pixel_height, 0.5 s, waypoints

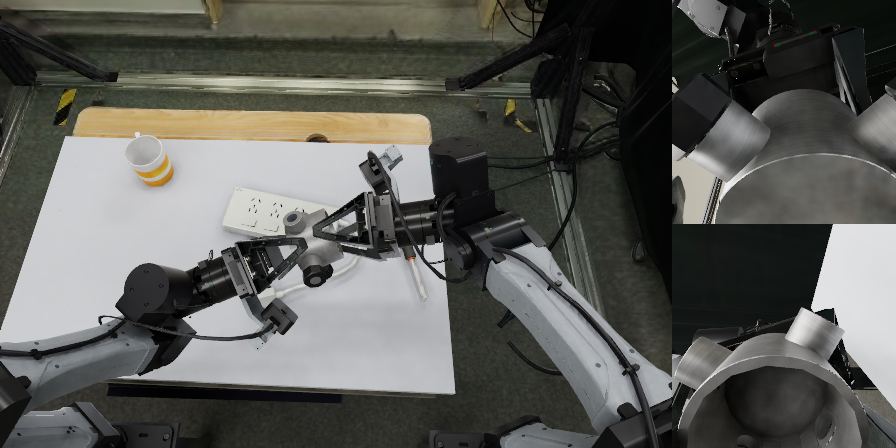R -2 564 252, -97 22 -5, 21 96 19, 72. L -38 562 237, 92 -26 31, 10 89 45, 97. Camera 832, 1 90 43, 100 -1 0

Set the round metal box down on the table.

R334240262504499495483 L274259251498499501501
